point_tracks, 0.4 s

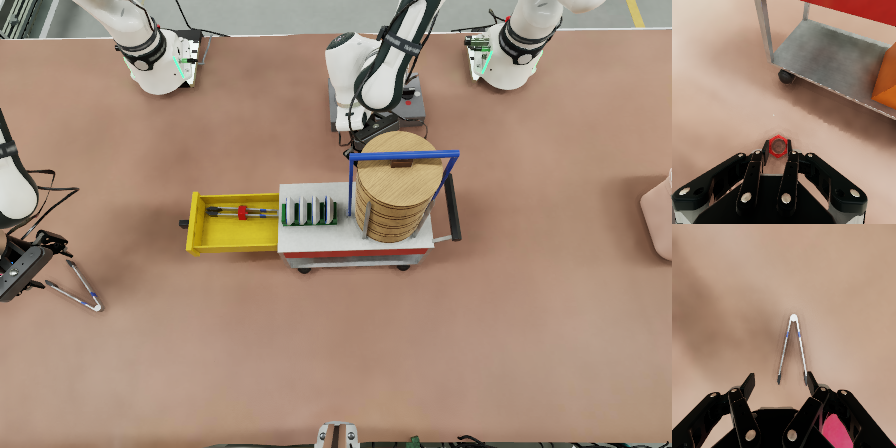R -659 108 871, 6 35 94, -56 79 -26, 85. L 103 -155 1033, 27 69 67, -85 50 -17, 32. Camera 933, -2 -35 -94
0: (11.7, 256.5, 0.758)
1: (73.0, 252.1, 0.884)
2: (39.4, 288.6, 0.857)
10: (363.5, 131.8, 0.952)
11: (365.1, 173.0, 1.029)
12: (380.6, 164.2, 1.037)

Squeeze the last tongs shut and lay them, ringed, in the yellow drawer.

0: (7.1, 265.0, 0.761)
1: (68.0, 259.8, 0.888)
2: (32.5, 295.5, 0.860)
10: (363.5, 131.8, 0.952)
11: (369.8, 170.3, 1.031)
12: (375.9, 166.9, 1.035)
